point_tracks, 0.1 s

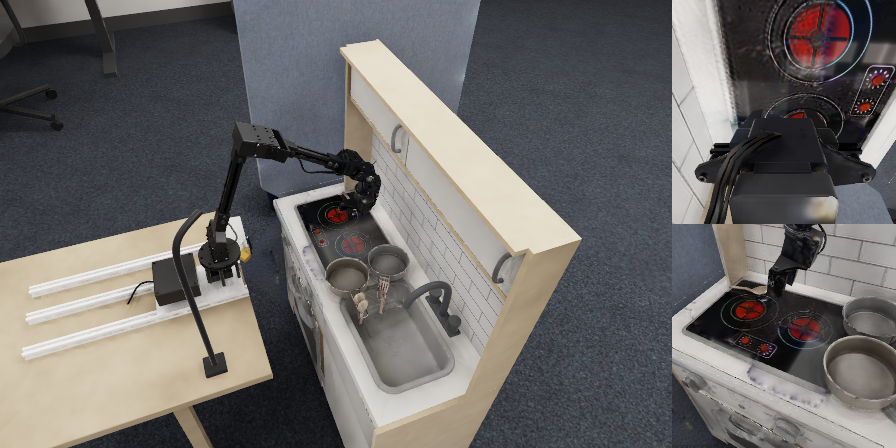R 51 -34 1175, -12 50 86, -92 27 -29, 41. Camera 864, 0 -71 -71
0: (364.5, 183.2, 1.072)
1: (367.1, 207.4, 1.184)
2: (345.1, 213.7, 1.166)

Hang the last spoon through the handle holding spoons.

0: (366.5, 181.2, 1.087)
1: (366.7, 201.2, 1.203)
2: (345.1, 208.1, 1.184)
